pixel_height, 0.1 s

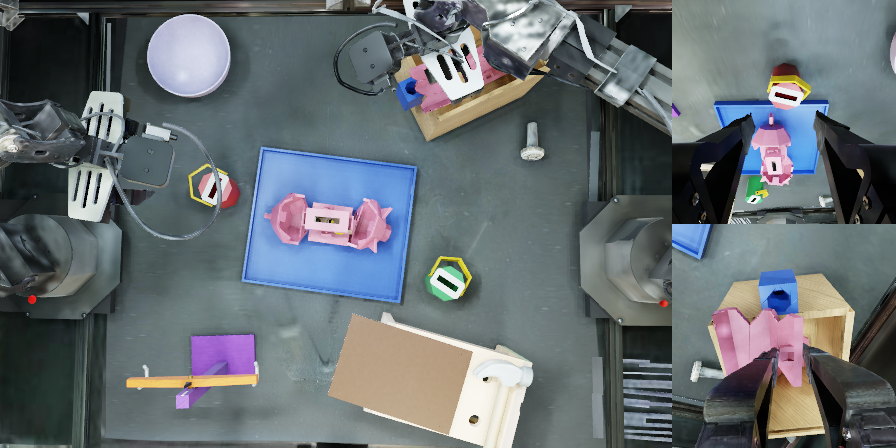R 112 688 263, 0 100 1, -37 -1 93, 17. L -271 670 115, 26 96 -4, 15 0 99, 46. Camera 853, -3 100 7, 100 3 0

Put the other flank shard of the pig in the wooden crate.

R447054154500493501483 L149172182500500500499
